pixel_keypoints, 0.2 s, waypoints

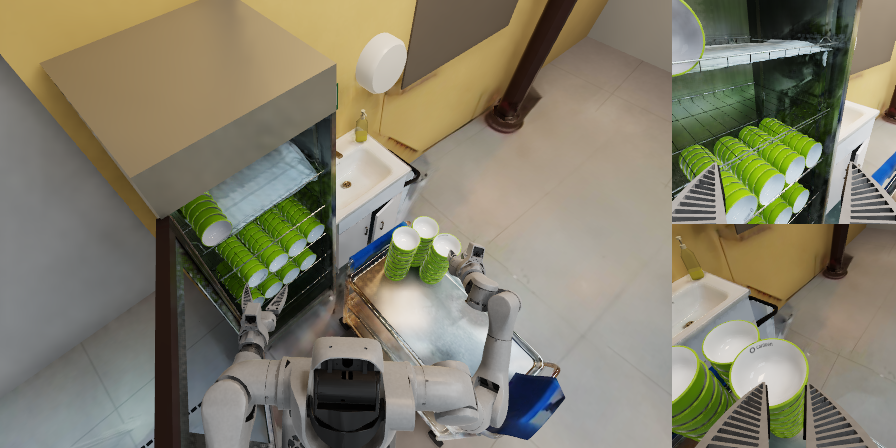R 446 113 1326, 11 -23 97, 97 25 -6, 35. L -231 211 1197, 3 -59 81, 100 3 -2, 119. Camera 1568, 0 -54 -84

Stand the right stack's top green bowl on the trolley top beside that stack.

R632551517616534516633540515
